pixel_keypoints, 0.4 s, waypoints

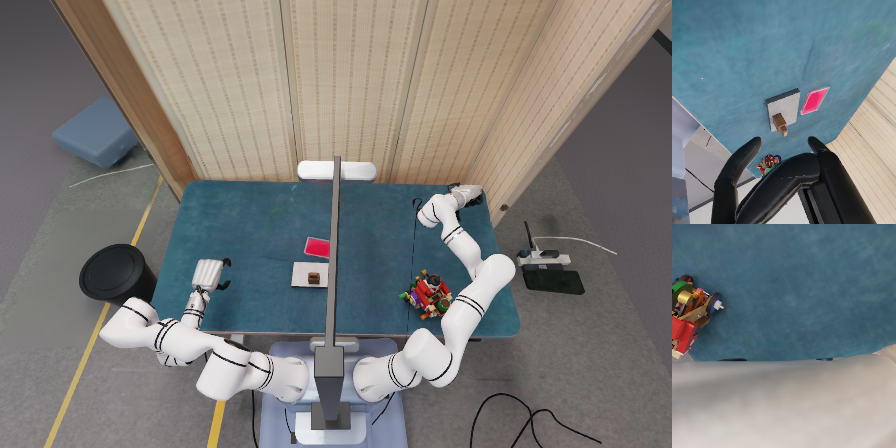R 432 -41 1176, 0 54 84, 49 -73 47, 64, tips -29 84 134, -42 136 149, -35 73 84, -48 74 69, -61 80 56. L -370 171 1184, 63 11 77, 3 -99 12, 47, tips 31 86 121, 52 129 139, 44 73 82, 57 75 69, 70 80 55. Camera 1303, 1 -54 -84

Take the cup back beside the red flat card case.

R652499444637544444633516448t500501500i500499500 L361574500394557500393591499t500500500i500500500
